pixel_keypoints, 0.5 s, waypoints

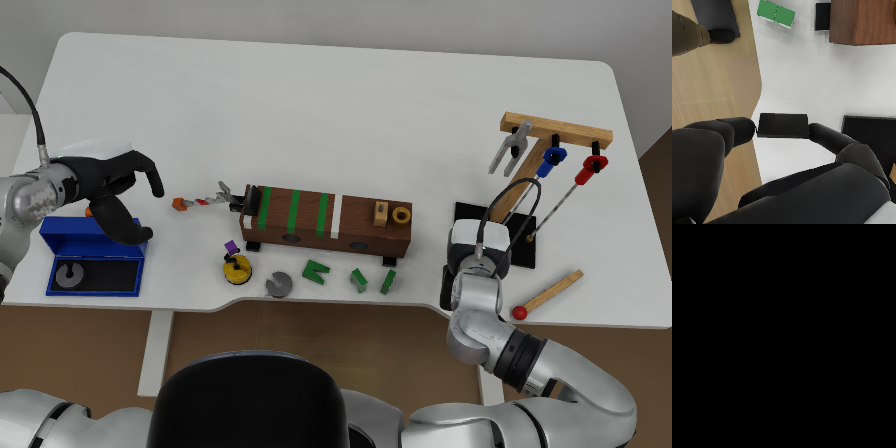R 187 83 862, -5 47 88, 14 -87 48, 43, tips -10 80 195, -13 141 197, -17 98 120, -37 101 116, -58 102 120. L -269 -20 779, 30 47 83, 10 -88 47, 55, tips -6 69 202, -4 138 207, 5 92 125, 26 97 121, 46 100 126. Camera 868, 5 -45 -89

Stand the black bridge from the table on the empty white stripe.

R615454444596535456597493448t500500500 L262410500324445502309516499i500498500
